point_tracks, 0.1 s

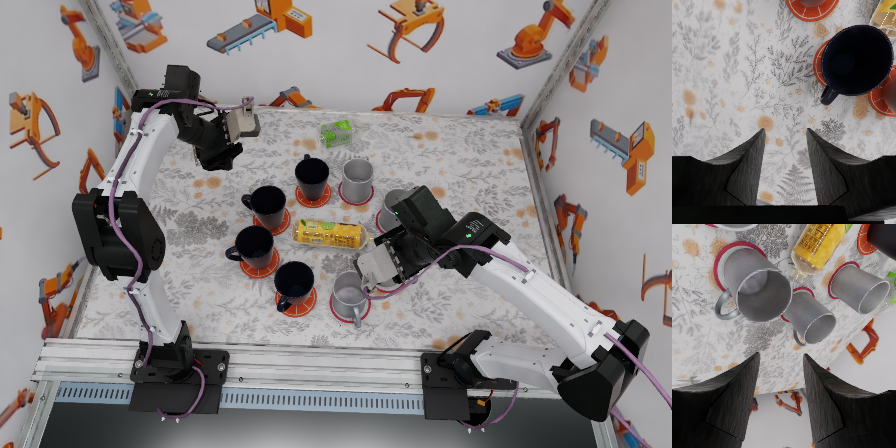R 141 42 846, -32 13 94, -44 -90 -2, 42. L -247 -152 950, 48 15 87, 25 92 -30, 42. Camera 953, 3 -49 -87
0: (438.0, 238.9, 0.734)
1: (412.0, 258.3, 0.847)
2: (398.8, 231.1, 0.845)
10: (186.8, 140.4, 0.846)
11: (230.4, 169.4, 0.941)
12: (225.7, 145.9, 0.960)

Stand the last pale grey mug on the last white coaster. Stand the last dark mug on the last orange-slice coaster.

0: (438.0, 240.4, 0.737)
1: (412.0, 260.7, 0.850)
2: (398.7, 233.3, 0.849)
10: (186.8, 140.3, 0.846)
11: (230.4, 169.4, 0.941)
12: (225.7, 145.8, 0.959)
